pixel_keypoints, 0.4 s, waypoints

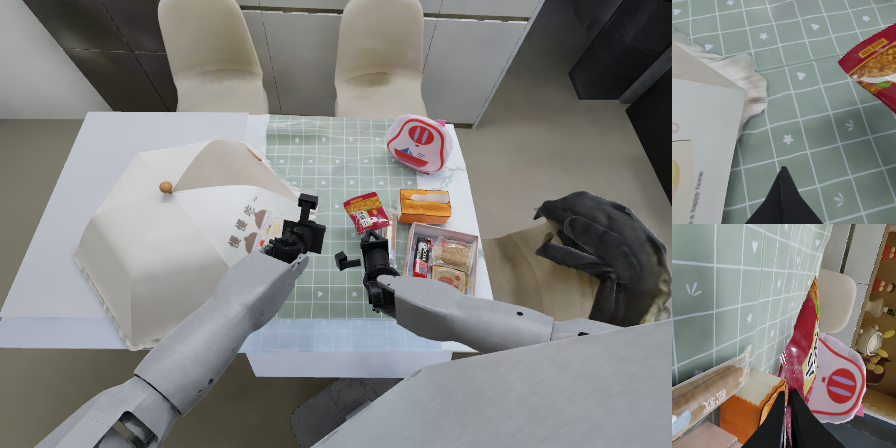R 96 26 912, -7 -64 77, -13 -75 -64, 4. L -66 7 883, 18 -28 95, 97 22 -12, 0. Base. Head -32 64. Camera 965, 0 -43 -90

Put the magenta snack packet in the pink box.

R553577483550531483550524489 L442539445461514452454512452
